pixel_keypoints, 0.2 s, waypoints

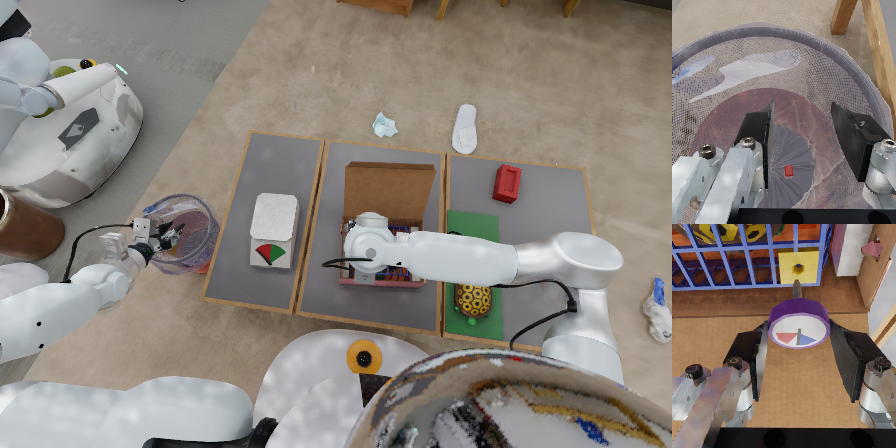R 79 -2 870, 6 -15 99, -100 -8 5, 38. L -478 3 938, 12 -44 89, 99 12 -7, 37. Camera 1183, -1 -36 -93

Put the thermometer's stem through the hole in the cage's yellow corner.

R530510503536500502520498502 L317530498354503498333499499
